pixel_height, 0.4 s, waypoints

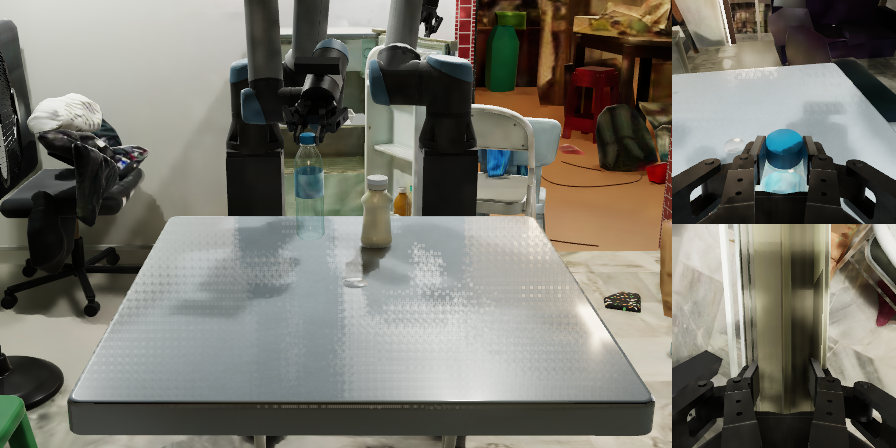R 279 310 3045, -18 98 -12, 88 22 41, 36. L -54 352 1684, -15 42 -89, -99 0 16, 28. Camera 562, 0 30 95, 100 1 0

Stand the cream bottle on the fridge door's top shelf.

R420039252500500500465 L310133213500500500557
